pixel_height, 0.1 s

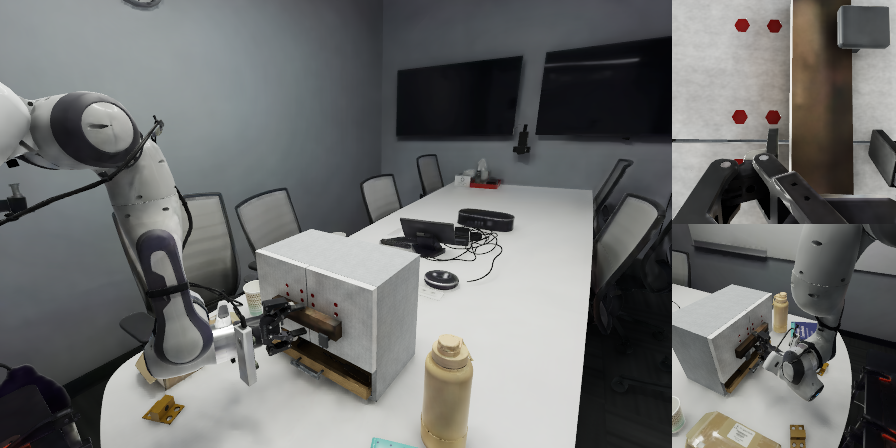R -99 478 720, 89 2 45, -1 100 -1, 69. Camera 664, -1 30 95, 100 3 0

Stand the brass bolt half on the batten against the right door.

R296321188500500500499
